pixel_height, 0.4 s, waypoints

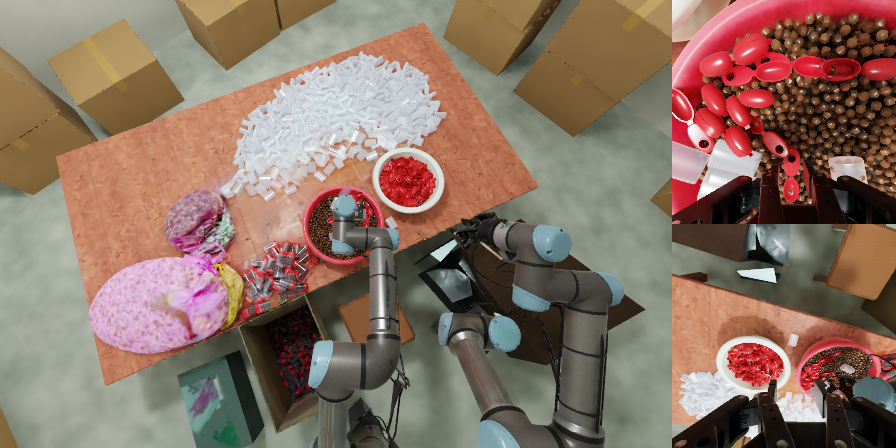R 380 924 271, -29 88 38, -76 2 -64, 45. L 16 1259 400, -5 99 15, -7 14 -99, 30. Camera 1349, 0 96 29, 100 0 0

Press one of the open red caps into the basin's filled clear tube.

R459227424500500500501 L340221082500500500499
